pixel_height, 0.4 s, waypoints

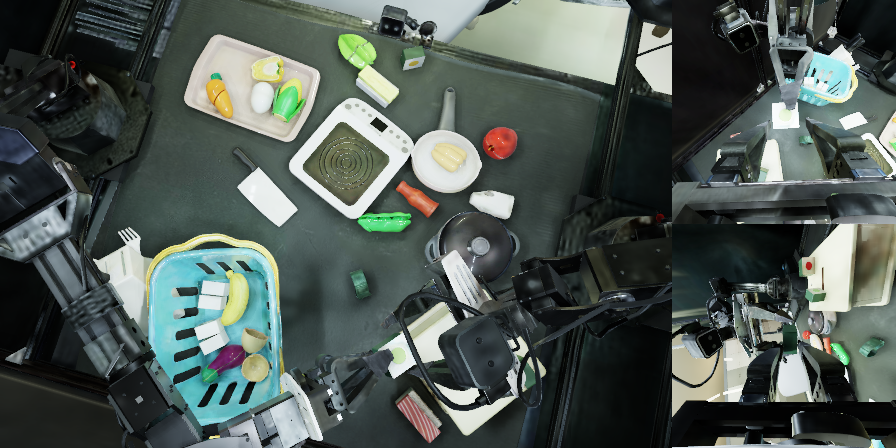R 46 508 -82, 89 29 34, -28 96 -7, 20. L 74 516 -70, -73 59 -34, -46 -6 89, 53. Camera 750, -1 99 14, 100 1 0

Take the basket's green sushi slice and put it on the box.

R380357242500500500489 L404349239501498502498
